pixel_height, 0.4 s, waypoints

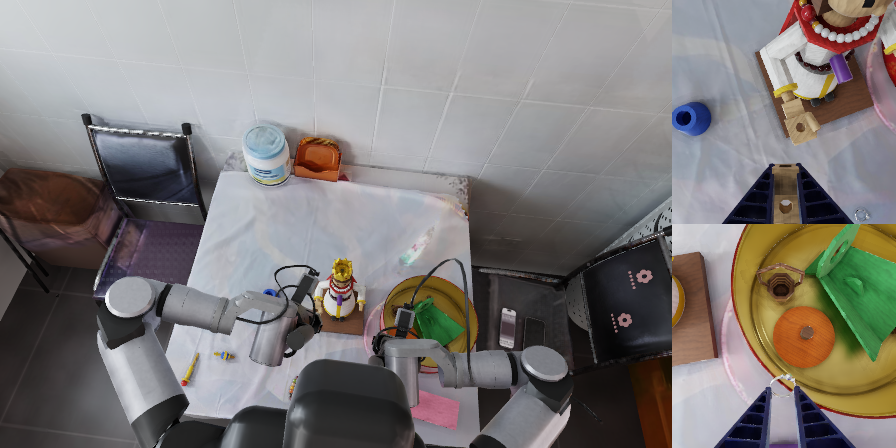R 189 1128 275, 13 87 48, 97 0 -26, 19. L -52 1067 333, 19 88 43, 91 0 -42, 17. Camera 1264, 2 87 49, 100 -2 0

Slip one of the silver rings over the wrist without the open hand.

R382325142548505512496 L306314197500500500483
